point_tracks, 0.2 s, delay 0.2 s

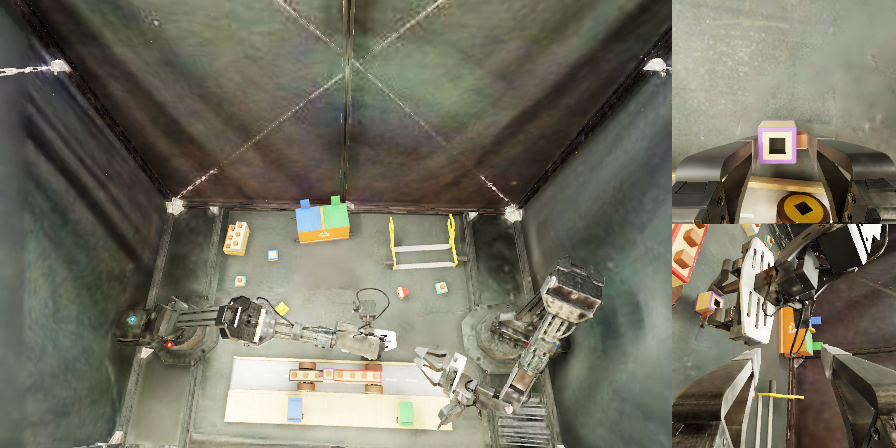R 208 334 994, -84 -33 44, -7 -73 -68, 47. L 86 349 1174, -2 19 98, 100 -6 3, 42. Camera 1240, 0 -44 -90
0: (465.6, 380.9, 0.941)
1: (417.9, 363.3, 1.017)
2: (419.8, 350.0, 0.971)
10: (368.8, 345.8, 1.056)
11: (375.3, 340.7, 1.175)
12: (354.6, 342.1, 1.173)

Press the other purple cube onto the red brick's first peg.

0: (465.0, 381.6, 0.943)
1: (417.7, 363.2, 1.019)
2: (419.7, 350.4, 0.972)
10: (369.7, 342.5, 1.035)
11: (370.1, 338.0, 1.152)
12: (363.3, 338.6, 1.152)
